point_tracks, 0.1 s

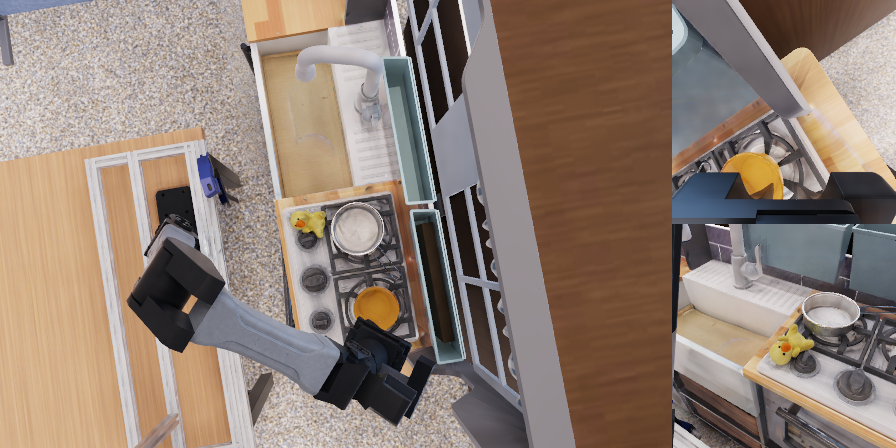R 54 192 905, 39 -4 92, -35 92 19, 28. Camera 962, 0 -5 -100
0: (340.3, 348.0, 0.795)
1: (370.5, 318.4, 0.900)
2: (360.9, 341.6, 0.910)

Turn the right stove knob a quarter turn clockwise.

0: (336.4, 355.1, 0.764)
1: (367.8, 322.8, 0.870)
2: (358.2, 346.9, 0.879)
